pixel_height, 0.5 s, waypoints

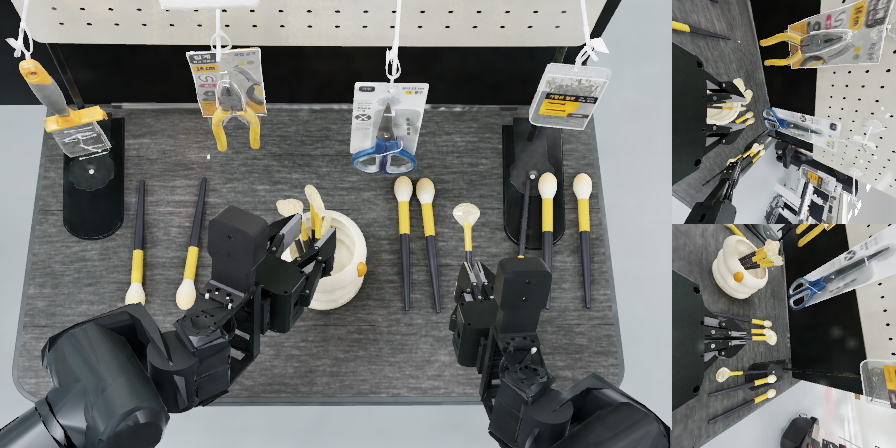R 160 1035 369, -11 55 83, 99 11 6, 7. L -28 945 386, 47 43 77, 88 -15 -45, 36. Camera 1143, 0 92 39, 100 0 0

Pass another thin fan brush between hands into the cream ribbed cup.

R401283204556482530493 L316234265482519493501
